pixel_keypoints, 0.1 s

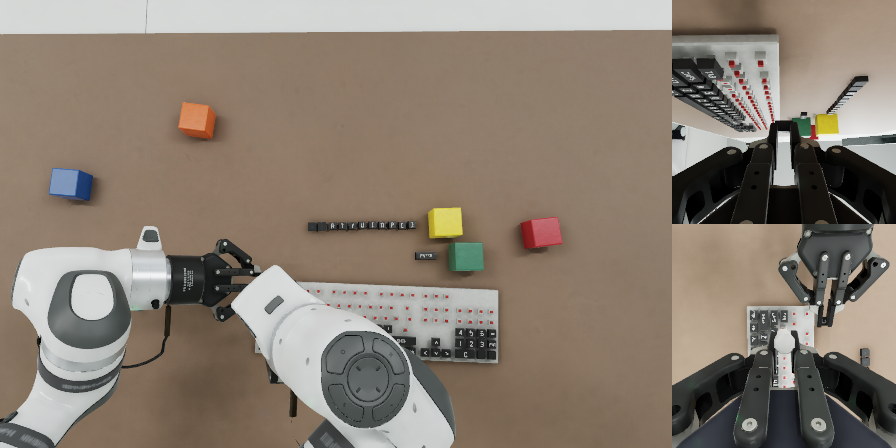R -94 143 663, -34 9 93, 5 -99 11, 15. L -118 94 779, 84 6 54, 2 -100 8, 13. Camera 867, 0 -11 -99

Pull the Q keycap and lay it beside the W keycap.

R455672509433658510437638507 L374534534441530535441548535
